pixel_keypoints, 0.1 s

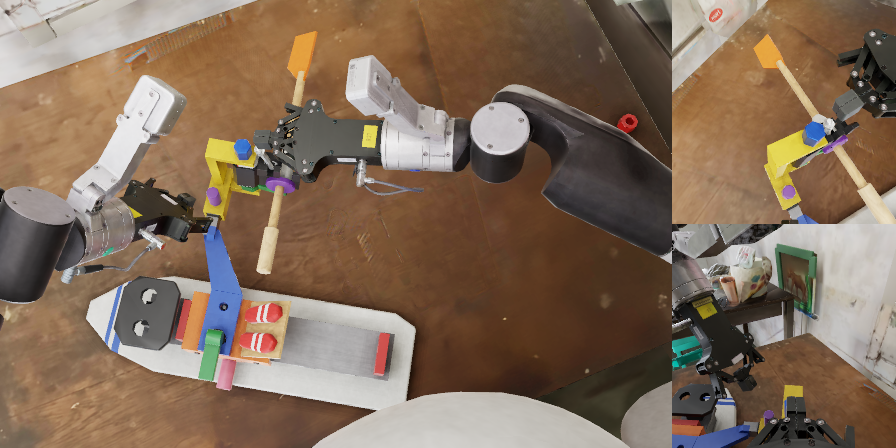R -80 -94 787, -98 -5 19, 11 -95 30, 0. L -177 -24 829, 34 -17 93, 82 54 -20, 0. Camera 979, 0 -28 -96

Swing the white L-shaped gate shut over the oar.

R533380502426388501428363501 L287495500
